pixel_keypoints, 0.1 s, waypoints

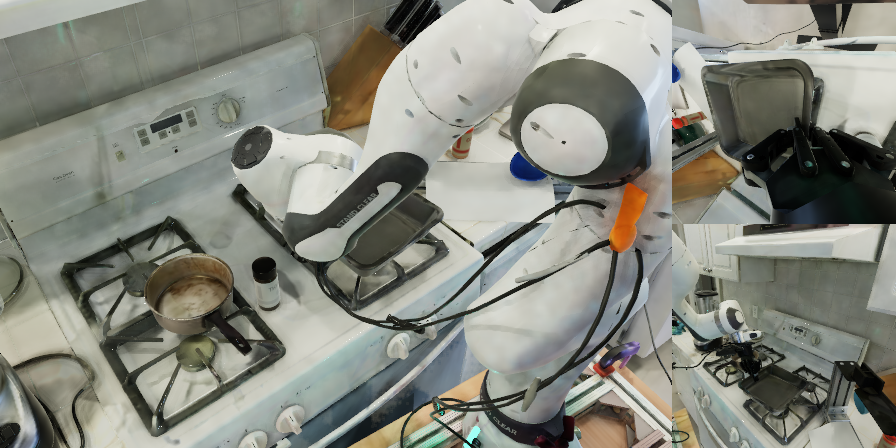R -1 46 1088, 33 44 84, -66 74 -13, 13. Camera 884, 0 -73 -68

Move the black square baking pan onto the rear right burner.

R475490500502528499495540500
